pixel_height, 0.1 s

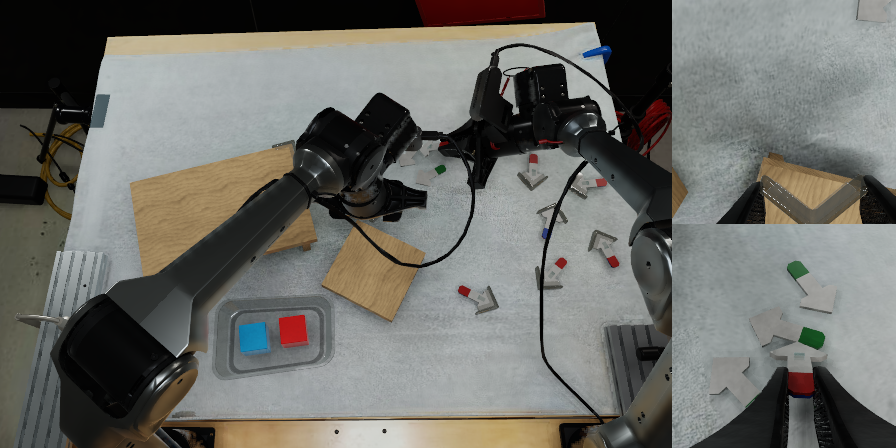R 160 794 434, -72 66 21, 28 -1 96, 12. L 34 732 301, 17 98 13, 98 -15 -13, 44. Camera 837, -2 93 36, 100 2 0

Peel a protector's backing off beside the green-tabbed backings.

R449146041500501499488 L367217108496477501456
